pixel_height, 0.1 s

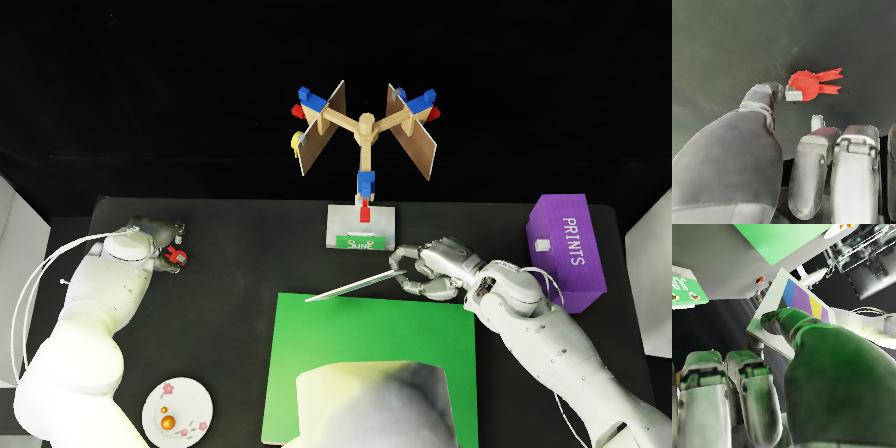R 106 1076 430, -78 62 -3, 19 20 -96, 2, tips -41 -92 191, -38 -99 191, -22 -77 99, -1 -79 92, 17 -86 81. L -353 1192 525, 0 100 0, -11 0 99, 47, tips -50 71 198, -48 127 199, -20 76 100, 0 77 94, 19 84 83. Camera 1232, 0 90 45, 100 1 0

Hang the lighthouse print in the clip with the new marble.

R395273154500501501498t500500500i500500500 L174253040500500500503t500500500i500500500m500500500r500500500l500500500
